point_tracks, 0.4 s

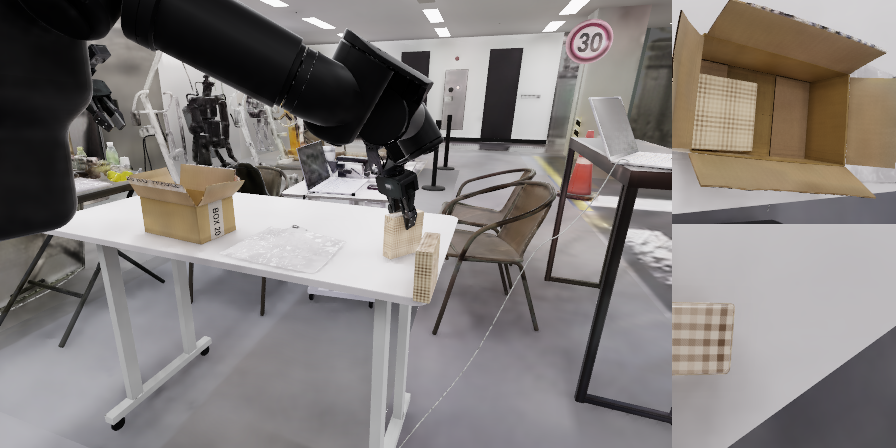R 160 -8 899, 25 85 46, 57 26 -78, 26. L -607 -272 1042, 56 82 12, -33 36 -87, 29. Camera 355, 0 -95 -31
0: (395.0, 174.1, 0.844)
1: (397.3, 218.2, 0.917)
2: (411.0, 223.1, 0.881)
10: (85.6, 86.1, 1.027)
11: (105.9, 125.4, 1.020)
12: (121.1, 123.1, 1.063)

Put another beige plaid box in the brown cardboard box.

0: (383.4, 149.4, 0.829)
1: (386.7, 195.7, 0.904)
2: (400.8, 198.9, 0.872)
10: (85.6, 86.2, 1.027)
11: (105.8, 125.5, 1.020)
12: (121.2, 123.1, 1.064)
